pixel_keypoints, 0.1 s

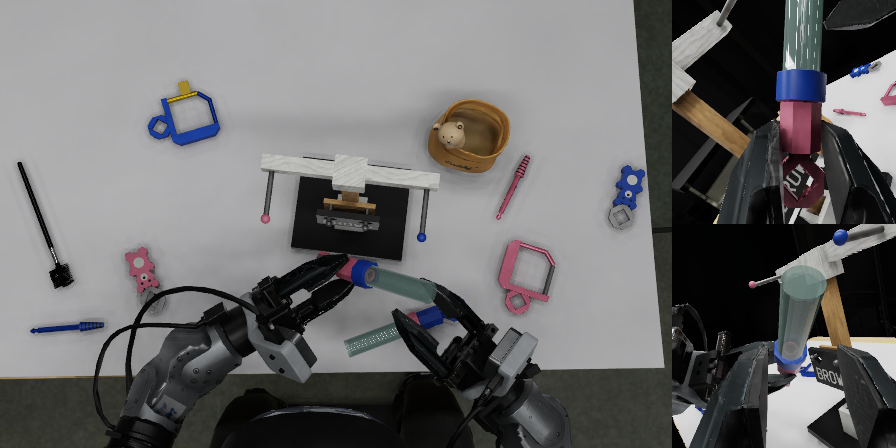R 77 76 852, -69 -71 -13, 62 -67 40, 37. L 8 48 886, 86 -50 0, 42 72 56, 22. Camera 1028, 0 -18 -98

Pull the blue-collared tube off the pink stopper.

R659750501561653503591595501 L407661497514581489506561502
